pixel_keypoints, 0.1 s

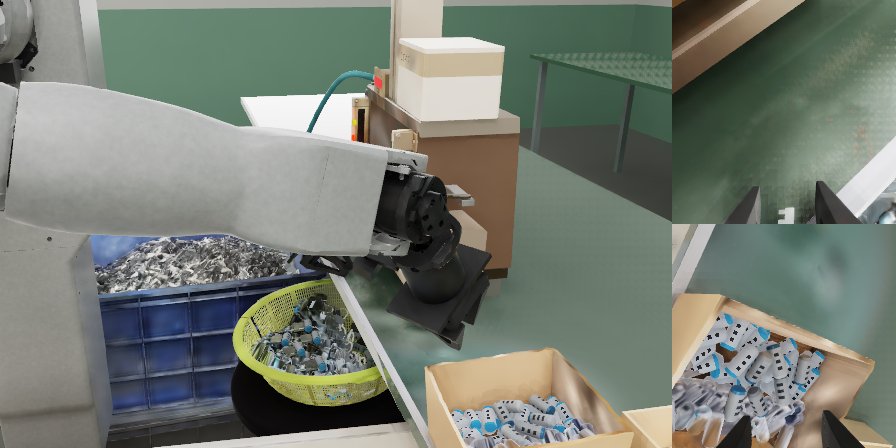R 137 116 737, 37 65 67, 59 -72 37, 32. L 16 81 1234, 78 62 -7, -45 48 -75, 25. Camera 527, 0 -93 -35

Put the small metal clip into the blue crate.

R593558500609686499635628501 L459508504502580502514559505
